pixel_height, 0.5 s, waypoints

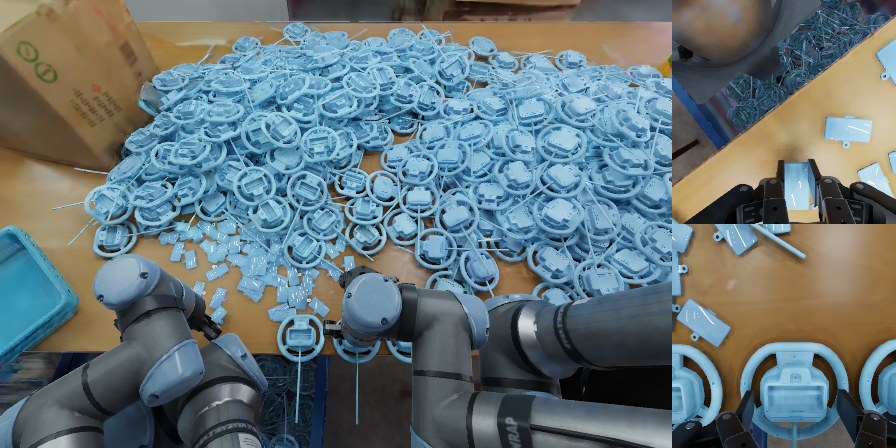R 44 730 104, 0 100 0, 100 0 -4, 75. L -281 725 130, 0 100 0, -80 0 60, 24. Camera 762, 0 89 46, 100 0 0

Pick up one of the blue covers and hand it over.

R359332082500500500501 L221316074500510500500
